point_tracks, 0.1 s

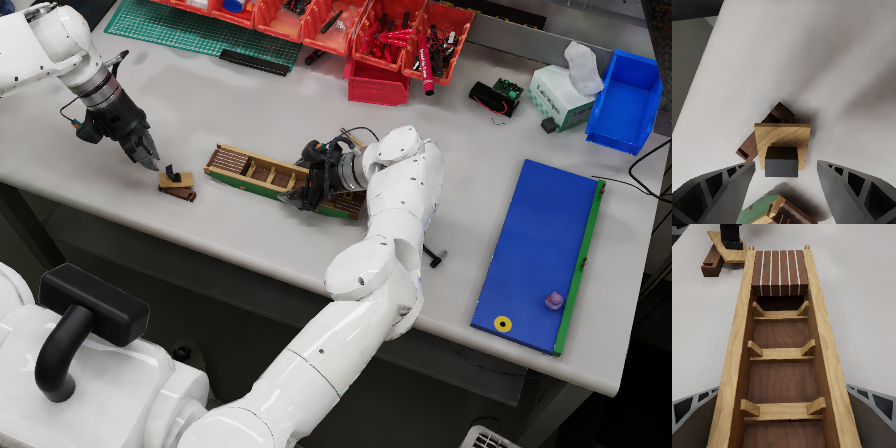R -87 -78 1391, -75 8 66, 34 -81 48, 66. L -339 -122 1371, 40 63 67, -24 -63 74, 37. Camera 1181, 0 -51 -86
0: (337.6, 176.0, 1.312)
1: (282.8, 201.2, 1.371)
2: (299.2, 166.4, 1.412)
10: (120.1, 114.1, 1.291)
11: (157.1, 151.6, 1.392)
12: (158.9, 168.6, 1.350)

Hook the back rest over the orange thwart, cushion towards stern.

0: (337.5, 175.9, 1.312)
1: (286.8, 192.5, 1.380)
2: (295.3, 174.5, 1.402)
10: (124.7, 119.2, 1.297)
11: (161.5, 156.5, 1.397)
12: (163.2, 173.3, 1.355)
